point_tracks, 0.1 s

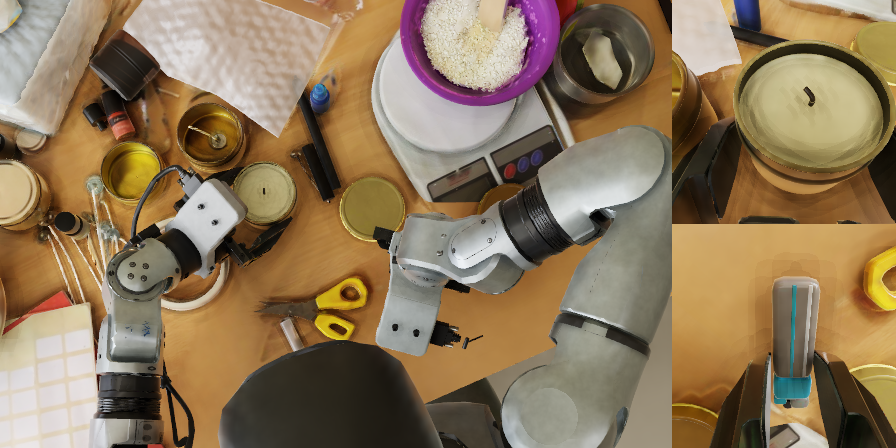R 82 46 938, -1 17 99, -96 -28 4, 21. L -77 -26 959, 69 -48 54, 64 76 -13, 64. Camera 963, 0 -15 -99
0: (427.0, 252.7, 0.820)
1: (434.2, 274.5, 0.937)
2: (395.7, 263.1, 0.939)
10: (174.4, 256.3, 0.894)
11: (288.4, 229.5, 0.954)
12: (238.4, 169.1, 0.965)

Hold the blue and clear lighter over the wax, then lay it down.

0: (435.5, 263.6, 0.834)
1: (436.6, 282.0, 0.952)
2: (409.3, 273.9, 0.953)
10: (174.4, 256.1, 0.894)
11: (285.4, 225.9, 0.954)
12: (241.3, 172.6, 0.964)
